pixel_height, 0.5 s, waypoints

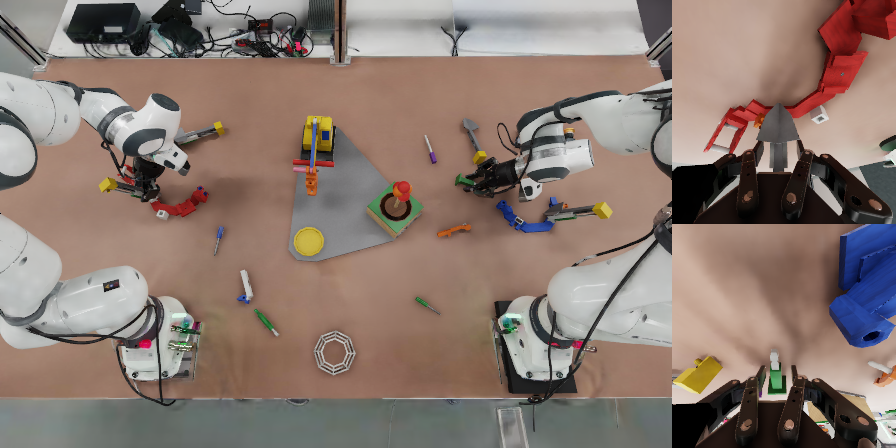R 435 1044 524, -59 79 16, -27 -1 -96, 41. L -612 985 465, -51 79 -33, 54 -1 -84, 52. Camera 1058, 0 94 34, 100 0 0

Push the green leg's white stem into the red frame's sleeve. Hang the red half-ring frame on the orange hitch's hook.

R470183019501500500501 L141191077500500501499
